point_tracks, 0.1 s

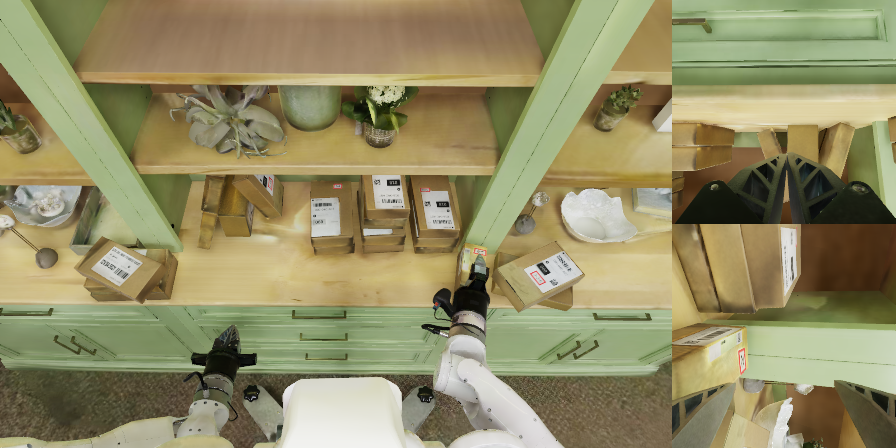R 345 110 1026, 32 -66 68, 5 -71 -70, 73. L -256 258 1042, 2 -55 84, -100 -1 1, 0. Camera 1085, -1 -54 -84
0: (473.4, 308.5, 0.944)
1: (472.8, 281.0, 1.058)
2: (483.6, 256.7, 0.993)
10: (220.3, 369.4, 0.941)
11: (228.2, 328.6, 1.042)
12: (236.3, 328.8, 1.042)

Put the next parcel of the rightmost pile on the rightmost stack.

0: (478.2, 320.9, 0.941)
1: (481.8, 292.6, 1.052)
2: (494.4, 269.8, 0.985)
10: (220.3, 369.3, 0.941)
11: (228.2, 328.6, 1.042)
12: (236.2, 328.7, 1.042)
